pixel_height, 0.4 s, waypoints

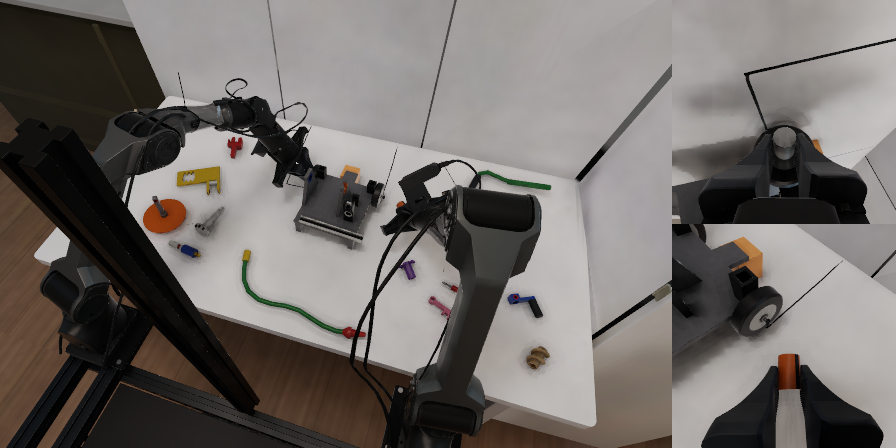R 159 751 568, -19 69 69, 90 -16 41, 20. L -72 761 688, 50 86 2, 36 -22 91, 20. Camera 799, 0 82 57, 100 0 0

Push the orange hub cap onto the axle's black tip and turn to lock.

R406208043517471483480 L306172040478498509480
